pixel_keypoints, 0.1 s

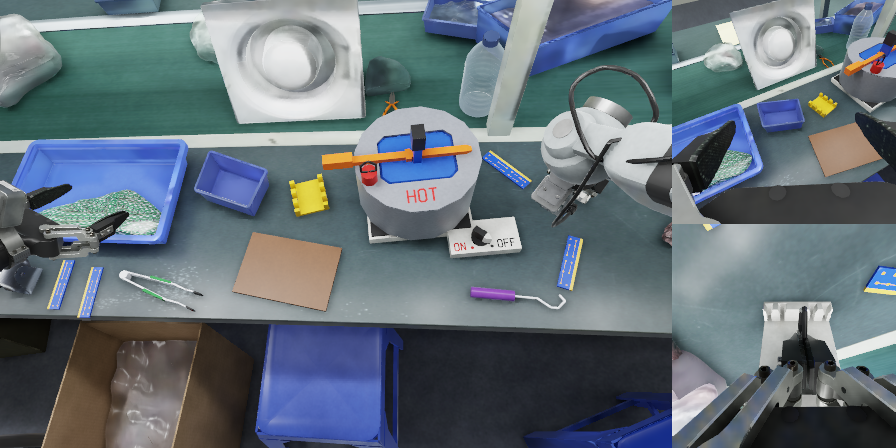R 443 -80 871, 42 3 90, -75 -54 37, 5. L -324 -33 646, 44 -43 79, 88 36 -30, 100. Camera 850, -12 -44 -89

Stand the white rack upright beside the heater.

R742419484744436487734428485
